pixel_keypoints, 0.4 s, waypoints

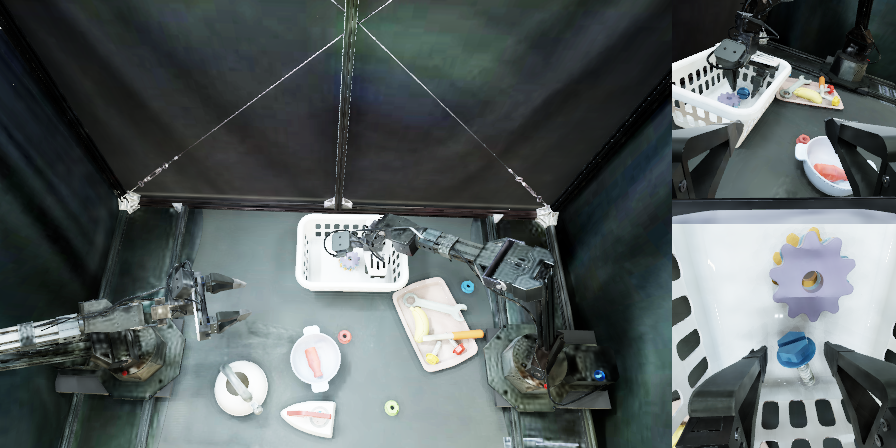R 95 102 1285, -10 45 89, 0 -89 45, 47. L -198 162 1048, 95 -12 29, 29 73 -62, 63. Camera 1219, 3 -45 -89

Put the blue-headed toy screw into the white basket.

R545522477537571477536531481 L352626500412636500406588500
